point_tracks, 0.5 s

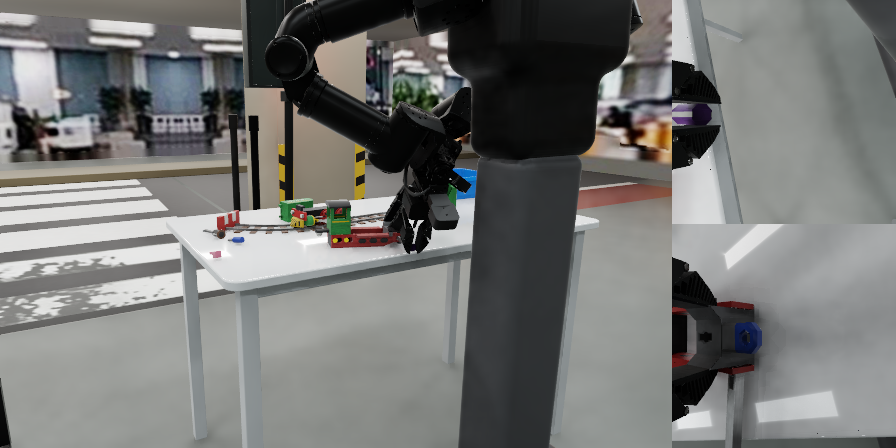R 146 2 1272, -51 86 11, 18 23 -96, 48. L 179 53 1143, -7 75 66, -99 5 -15, 18. Camera 344, 0 -97 -23
0: (417.5, 184.4, 1.259)
1: (389.2, 221.8, 1.305)
2: (396.9, 227.9, 1.240)
10: (423.1, 206.8, 1.064)
11: (405.7, 247.5, 1.140)
12: (421.4, 246.6, 1.146)

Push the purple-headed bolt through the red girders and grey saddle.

0: (417.2, 184.4, 1.261)
1: (391.5, 223.8, 1.285)
2: (394.1, 225.9, 1.263)
10: (423.8, 207.8, 1.060)
11: (409.8, 249.2, 1.136)
12: (418.2, 248.7, 1.139)
